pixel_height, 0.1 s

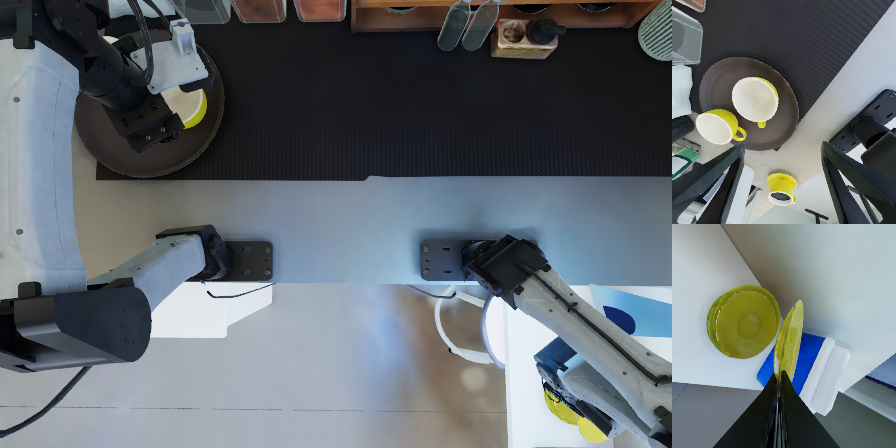R 473 839 -278, 56 67 -48, 52 -74 -43, 4. L -267 523 212, -6 99 10, 49 12 -86, 80. Camera 997, -3 99 10, 100 3 0

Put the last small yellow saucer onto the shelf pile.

R586396147499493497496 L156109474500500500499
